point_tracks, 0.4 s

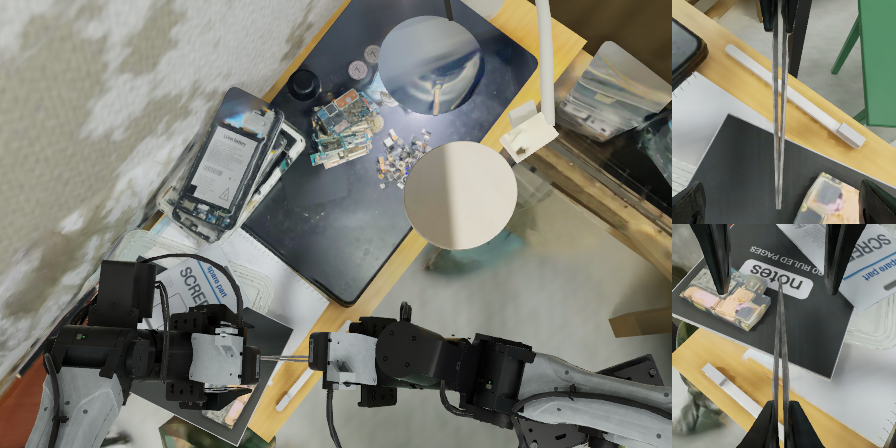R -16 168 854, -81 9 59, 2 -98 18, 7. L -118 168 863, 68 16 71, -1 98 -21, 75. Camera 960, 0 -18 -98
0: (407.1, 362.5, 0.784)
1: (322.9, 370.7, 0.852)
2: (323.5, 348.2, 0.856)
10: (159.6, 355.6, 0.778)
11: (240.8, 396.9, 0.853)
12: (243.6, 319.7, 0.873)

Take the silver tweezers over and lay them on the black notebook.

0: (402.0, 362.2, 0.777)
1: (316.2, 370.2, 0.842)
2: (316.3, 353.5, 0.846)
10: (171.6, 356.9, 0.769)
11: (254.5, 395.8, 0.845)
12: (255.9, 318.6, 0.863)
